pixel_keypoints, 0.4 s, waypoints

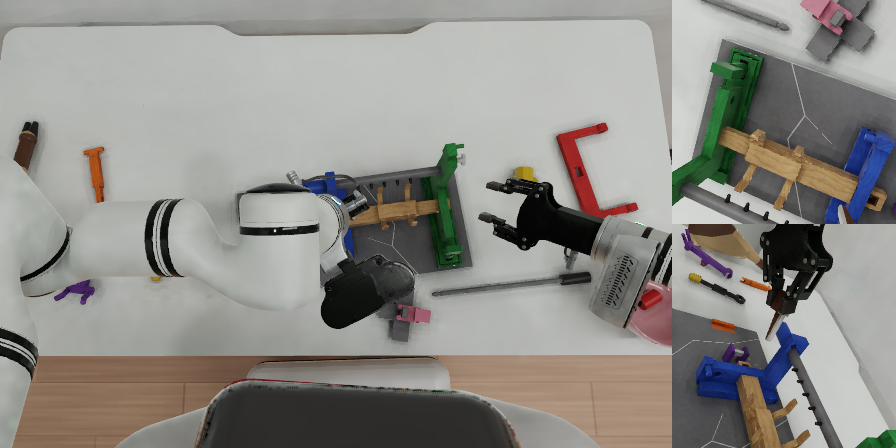R 216 -28 703, -75 -33 57, 14 -92 -36, 39. L 5 -14 701, 15 -8 99, -87 47 17, 18. Camera 861, -2 -22 -98

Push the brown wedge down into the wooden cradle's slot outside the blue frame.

R748515500653502501664437499 L487506581481490564495485573
